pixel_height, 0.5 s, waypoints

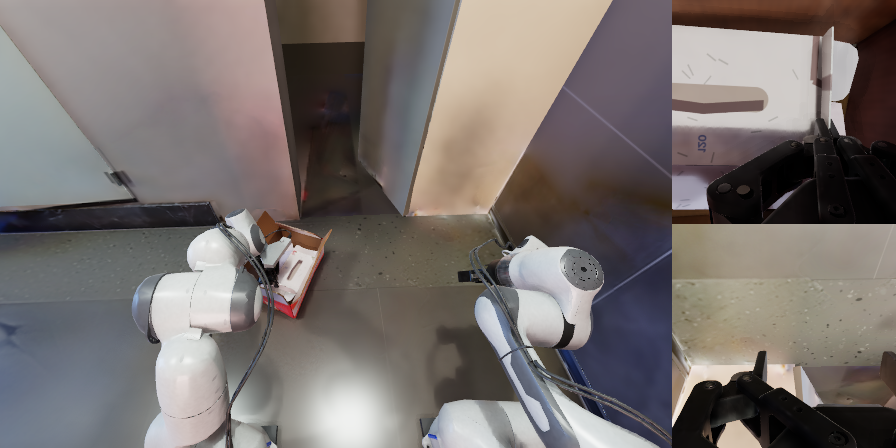R 384 714 406, -4 88 47, -100 -2 -3, 88. L -249 1015 548, 27 92 -27, -35 -16 -92, 2. Camera 1106, -1 76 65, 100 1 0

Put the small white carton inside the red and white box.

L273280115502500508518
